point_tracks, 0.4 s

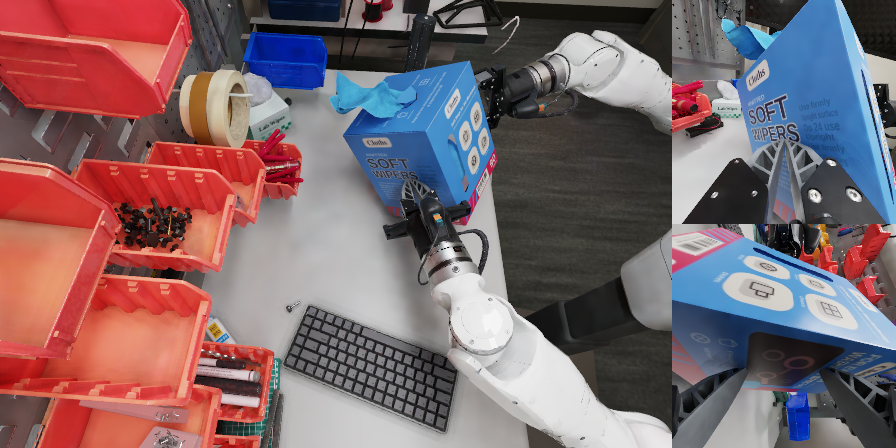R 241 -224 745, -91 41 -1, -24 -55 -80, 79. L 137 -73 675, -19 -77 61, 95 -29 -7, 0. Camera 731, 0 -46 -89
0: (507.0, 90.8, 0.746)
1: (453.5, 132.9, 0.784)
2: (454.2, 94.5, 0.706)
10: (432.5, 235.5, 0.602)
11: (415.1, 182.9, 0.675)
12: (404.7, 186.1, 0.676)

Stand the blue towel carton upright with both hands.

0: (500.8, 84.3, 0.782)
1: (446.8, 119.6, 0.813)
2: (454.3, 82.3, 0.729)
10: (430.0, 207.2, 0.632)
11: (417.1, 158.3, 0.702)
12: (406.9, 161.0, 0.704)
